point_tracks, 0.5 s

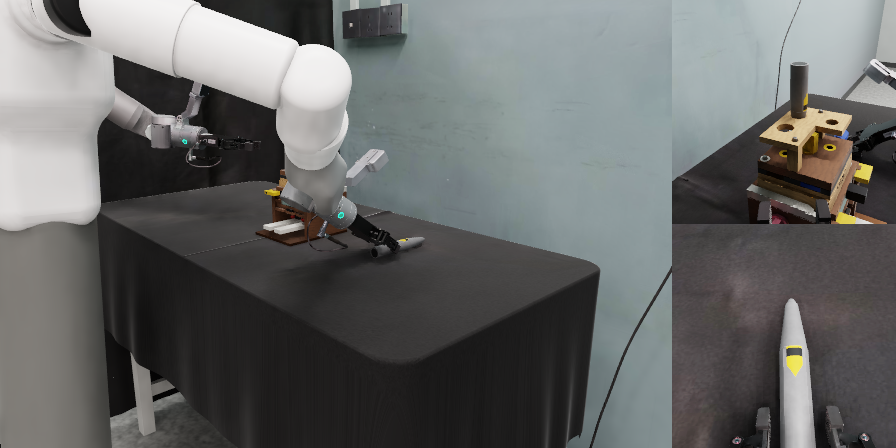R 102 42 1139, 63 43 65, 64 19 -74, 38. L -208 -191 1353, 94 17 -30, -34 22 -92, 31. Camera 360, -1 -97 -26
0: (350.0, 219.2, 1.060)
1: (375.8, 241.5, 1.160)
2: (396.0, 247.7, 1.117)
10: (207.8, 139.4, 1.390)
11: (245.5, 146.5, 1.330)
12: (255.6, 144.7, 1.377)

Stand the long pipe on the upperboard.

0: (351.9, 222.7, 1.065)
1: (378.0, 244.8, 1.164)
2: (396.4, 250.5, 1.125)
10: (207.8, 139.5, 1.390)
11: (245.4, 146.6, 1.330)
12: (255.6, 144.7, 1.377)
